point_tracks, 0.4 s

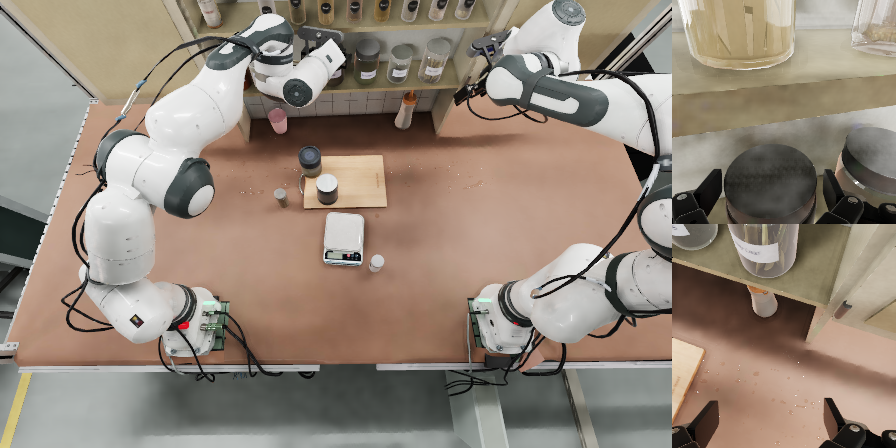R 418 -395 908, -11 5 99, 93 -35 12, 84. L -14 -563 929, 23 -71 67, 97 23 -10, 85. Camera 1048, -1 -36 -93
0: (492.9, 78.6, 0.789)
1: (453.6, 104.4, 0.902)
2: (482.4, 94.5, 0.914)
10: (321.8, 62.4, 0.849)
11: (347.5, 52.8, 0.924)
12: (316.2, 47.5, 0.934)

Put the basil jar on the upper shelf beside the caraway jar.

0: (492.8, 78.6, 0.789)
1: (453.5, 104.4, 0.902)
2: (482.4, 94.5, 0.914)
10: (314.4, 84.6, 0.828)
11: (341.4, 75.3, 0.907)
12: (309.7, 69.2, 0.918)
